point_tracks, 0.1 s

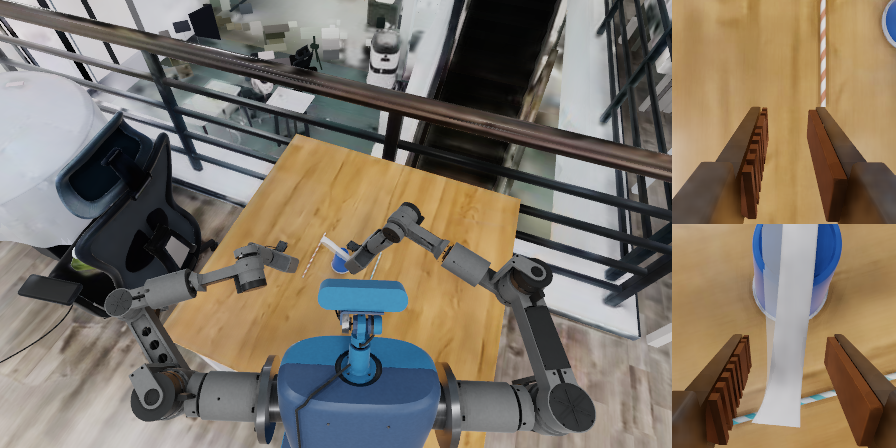R 61 120 1175, -29 33 90, 62 -65 44, 34. L -166 118 1145, 17 17 97, 92 31 -22, 17. Camera 1138, 0 -57 -82
0: (368.2, 250.8, 1.068)
1: (349.6, 266.2, 1.163)
2: (359.5, 254.9, 1.187)
10: (271.0, 257.8, 1.029)
11: (289.3, 262.7, 1.141)
12: (278.9, 258.8, 1.149)

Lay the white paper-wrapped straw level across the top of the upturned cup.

0: (369.4, 248.5, 1.053)
1: (350.5, 264.4, 1.148)
2: (360.7, 252.8, 1.172)
10: (271.0, 257.8, 1.029)
11: (289.4, 262.7, 1.141)
12: (278.8, 258.8, 1.149)
